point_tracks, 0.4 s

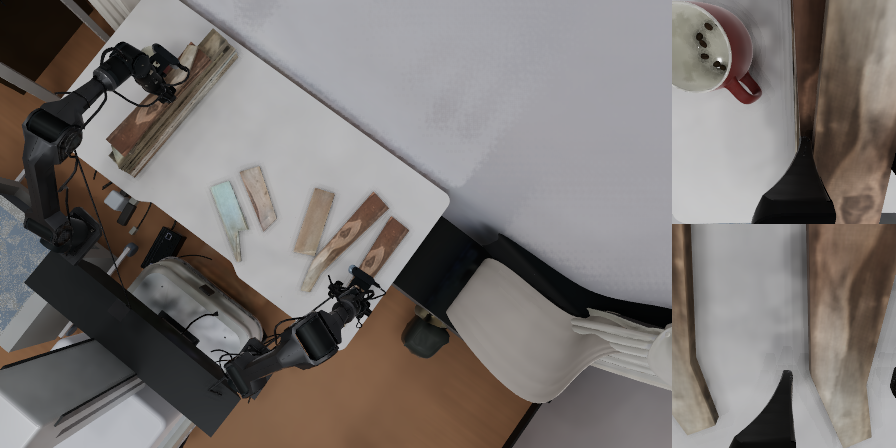R 39 226 1399, -2 11 99, 82 57 -4, 73. L -500 -380 1321, -2 9 100, 78 62 -4, 54. Camera 1443, 0 -8 -100
0: (351.0, 300.2, 1.279)
1: (336.3, 289.0, 1.401)
2: (361.4, 306.8, 1.397)
10: (146.3, 75.2, 1.202)
11: (172.5, 100.1, 1.320)
12: (152.8, 84.3, 1.323)

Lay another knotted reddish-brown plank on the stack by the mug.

0: (351.1, 299.0, 1.293)
1: (337.5, 287.8, 1.416)
2: (362.3, 305.2, 1.410)
10: (147.3, 76.2, 1.209)
11: (168.3, 96.3, 1.328)
12: (159.2, 89.2, 1.329)
